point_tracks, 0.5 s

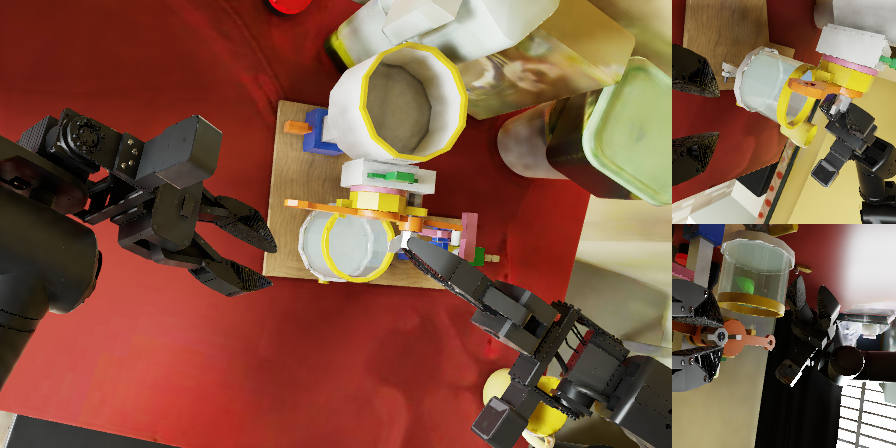R 79 22 748, -79 -56 -25, 25 8 -96, 18. L -75 43 787, 66 41 63, -9 88 -47, 35. Camera 868, 37 -1 -93
0: (500.3, 307.6, 0.778)
1: (407.1, 243.7, 0.766)
2: (420.5, 247.6, 0.730)
10: (176.1, 218.6, 0.711)
11: (262.1, 288.1, 0.774)
12: (269.0, 241.7, 0.800)

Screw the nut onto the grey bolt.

0: (491.7, 304.8, 0.795)
1: (406.8, 244.0, 0.762)
2: (415.8, 246.0, 0.744)
10: (176.0, 218.5, 0.711)
11: (262.1, 288.1, 0.774)
12: (269.0, 241.7, 0.800)
